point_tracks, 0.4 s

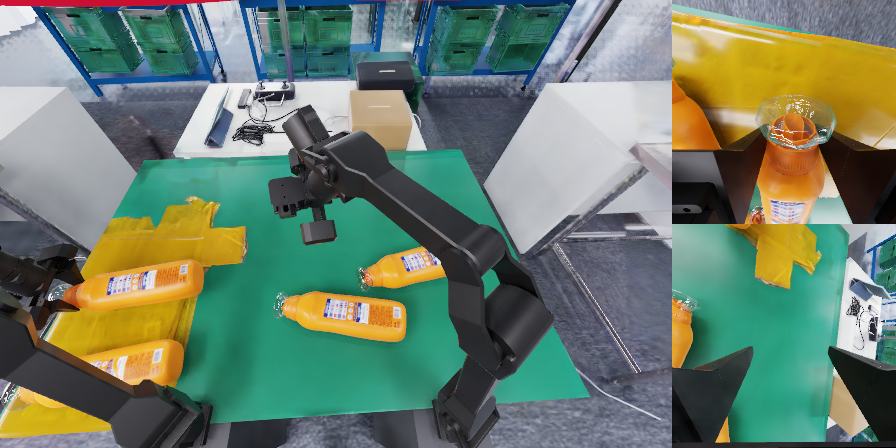R -71 -43 565, -38 18 91, -18 -98 12, 86. L -580 166 592, 15 57 81, -21 -78 59, 47. Camera 641, 0 -59 -80
0: (321.5, 186.7, 0.456)
1: (307.1, 228.2, 0.559)
2: (298.9, 180.2, 0.571)
10: (17.5, 275.6, 0.495)
11: (82.8, 284.2, 0.612)
12: (71.9, 312.5, 0.572)

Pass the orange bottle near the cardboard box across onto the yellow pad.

0: (321.4, 186.7, 0.456)
1: (307.1, 228.1, 0.559)
2: (298.9, 180.2, 0.571)
10: (-13.6, 304.8, 0.475)
11: (57.7, 317.7, 0.578)
12: (53.4, 327.9, 0.565)
